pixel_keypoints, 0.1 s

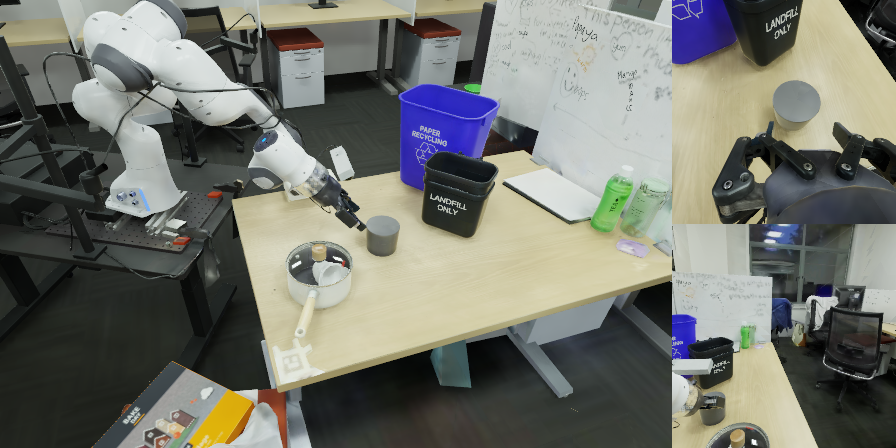R 68 -12 1190, 68 54 50, 15 56 -81, 88. Camera 815, 0 -80 -60

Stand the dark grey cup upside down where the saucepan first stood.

R489448493515470495522503495
